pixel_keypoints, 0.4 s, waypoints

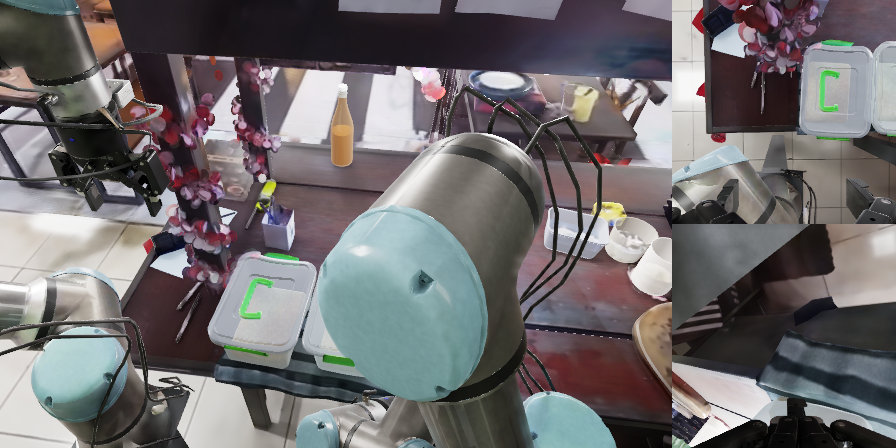R 178 357 845, 66 15 73, -74 -1 67, 0. L -311 -21 650, 1 73 69, 99 9 -10, 87. Camera 899, 0 -72 -69

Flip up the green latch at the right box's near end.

R566767526604755522593750526 L261376499325483499261475499
